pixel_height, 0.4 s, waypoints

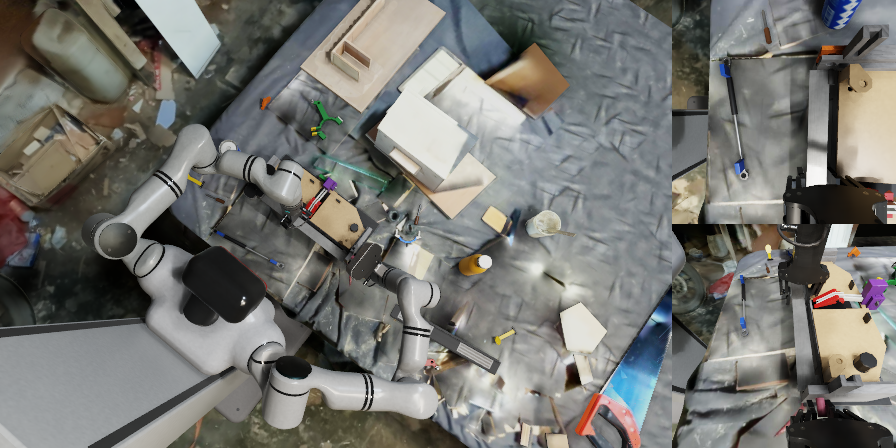R 57 1253 116, -40 87 30, 61 1 79, 19. L -116 1243 230, -4 99 -9, 59 10 80, 36. Camera 1321, 0 98 17, 100 0 0

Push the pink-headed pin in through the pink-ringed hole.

R357261074500500500500 L295218089501500500495
